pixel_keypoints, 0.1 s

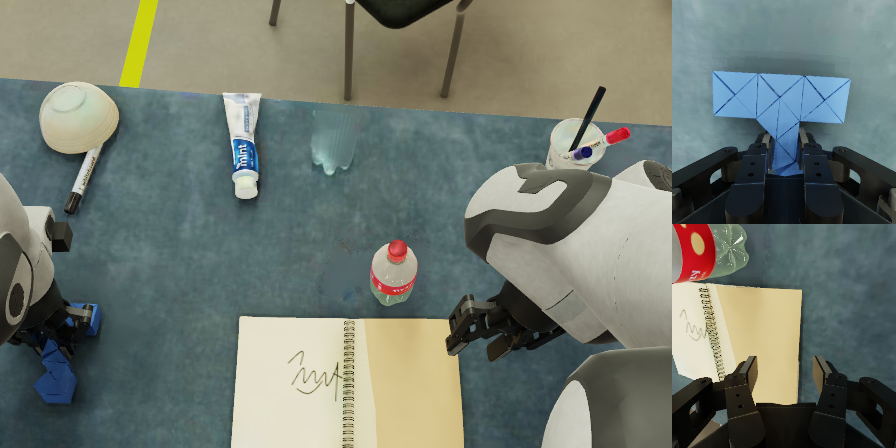R 169 147 957, -42 55 72, 91 19 38, 50. L -353 153 999, 1 59 80, 100 -2 1, 19. Camera 1008, 0 -41 -91

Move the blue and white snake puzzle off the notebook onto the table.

R699610500614676499666688501 L192607508230680507214681507
